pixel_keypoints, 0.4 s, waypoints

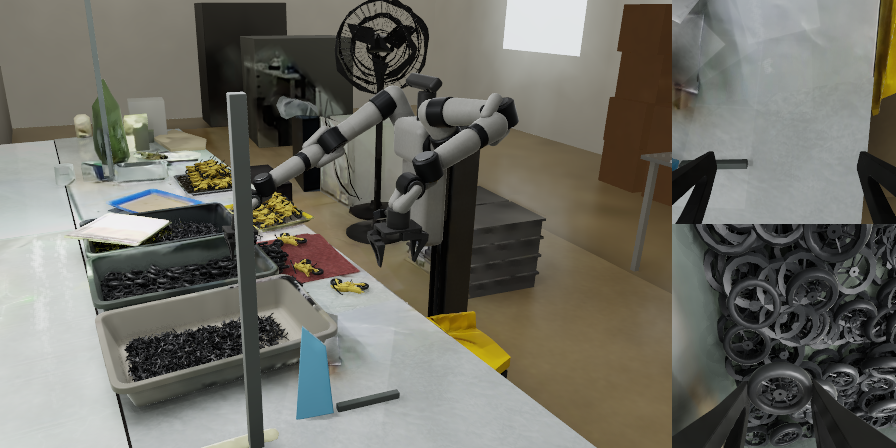R -313 100 1892, -12 95 30, -90 3 -44, 38. L 151 88 1466, 0 93 36, 94 -12 31, 89. Camera 829, 0 -94 -34

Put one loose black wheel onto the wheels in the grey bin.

R407501501412553499397554501 L562485500580548500540558500
